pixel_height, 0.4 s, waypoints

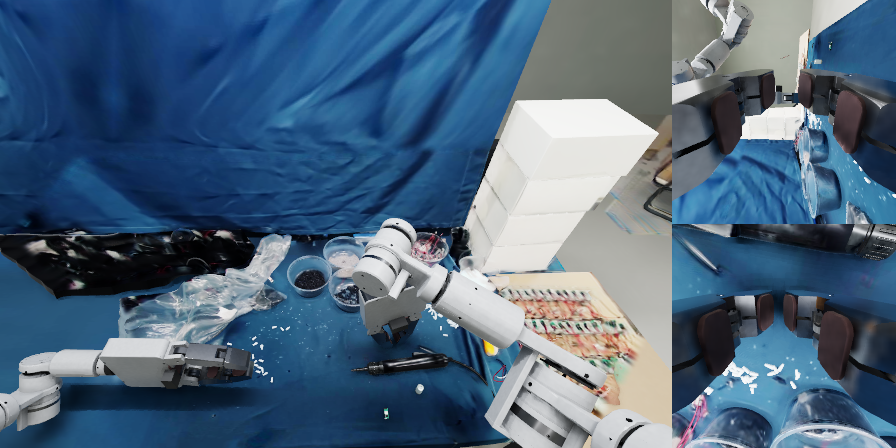R 174 853 415, 12 99 3, -96 12 -25, 25. L -176 715 288, 100 1 0, -1 100 0, 36. Base. Camera 864, 2 70 72, 100 -2 0

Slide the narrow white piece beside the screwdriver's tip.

R384343011500500500501 L248365148500500500499 B500500500
